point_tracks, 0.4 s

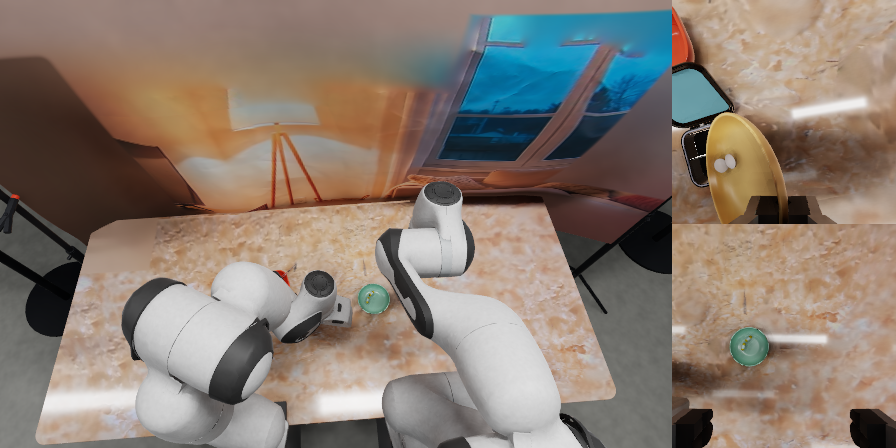R 202 89 1012, 1 52 85, 100 -6 3, 78. L -60 275 1159, -8 50 86, 99 14 2, 5. Camera 1235, -2 -51 -86
0: (426.8, 235.7, 0.910)
1: (398.2, 261.3, 1.011)
2: (437.6, 258.8, 1.014)
10: (316.4, 307.2, 1.056)
11: (319.0, 321.7, 1.159)
12: (310.3, 320.5, 1.159)

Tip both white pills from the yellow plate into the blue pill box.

10: (313.5, 307.6, 1.060)
11: (316.6, 321.8, 1.163)
12: (309.6, 320.9, 1.163)
